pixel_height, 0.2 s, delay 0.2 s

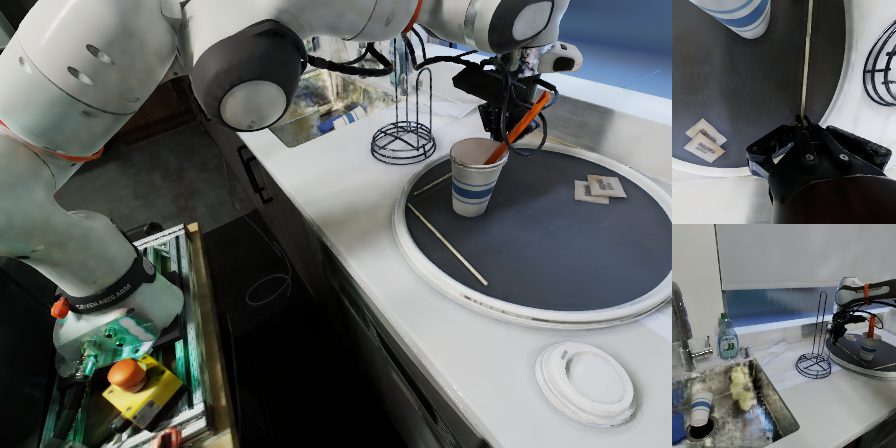R 286 415 622, -3 100 4, -46 -4 89, 4. Camera 464, -11 68 73, 99 16 0

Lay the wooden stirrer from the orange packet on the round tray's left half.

R502150043497501496496
